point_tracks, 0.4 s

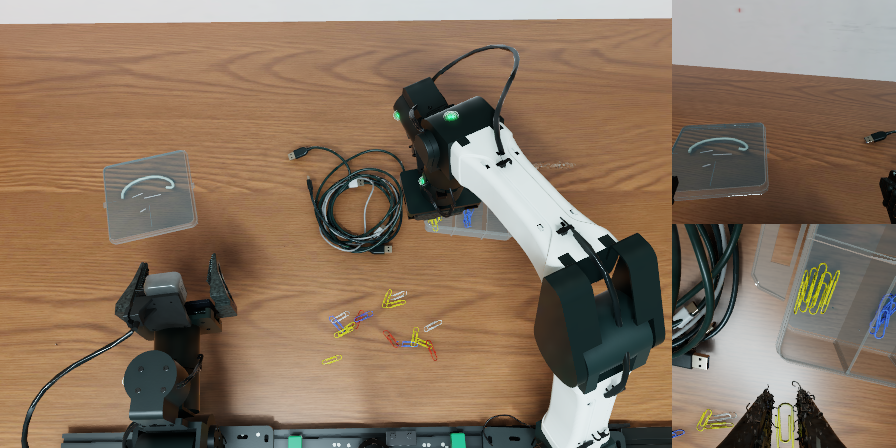R 147 -22 851, 4 33 94, 99 -17 2, 7. L -213 59 763, -10 -88 46, 99 -12 -2, 86. Camera 897, -3 -34 -94
0: (443.8, 177.2, 0.738)
1: (423.8, 211.3, 0.851)
2: (441.4, 208.3, 0.851)
10: (177.0, 354.7, 0.708)
11: (218.0, 262.6, 0.762)
12: (141.1, 272.1, 0.764)

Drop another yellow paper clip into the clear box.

0: (454.8, 161.8, 0.778)
1: (437.0, 197.0, 0.890)
2: (449.7, 198.0, 0.888)
10: (177.0, 354.7, 0.708)
11: (217.9, 262.6, 0.762)
12: (141.1, 272.1, 0.764)
